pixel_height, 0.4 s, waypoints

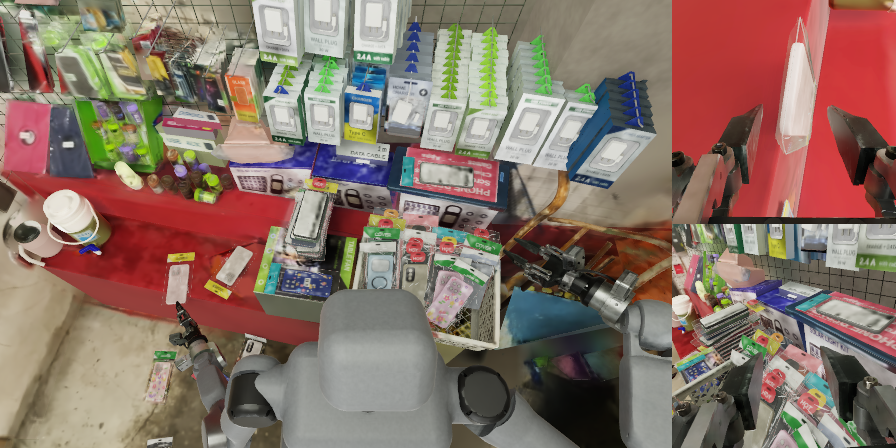R 401 873 413, -67 28 69, 72 2 69, 44. L -613 1494 467, -56 26 79, -15 -97 21, 47. Camera 1512, -1 88 48, 100 2 0

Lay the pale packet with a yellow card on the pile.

L177300009501499501499
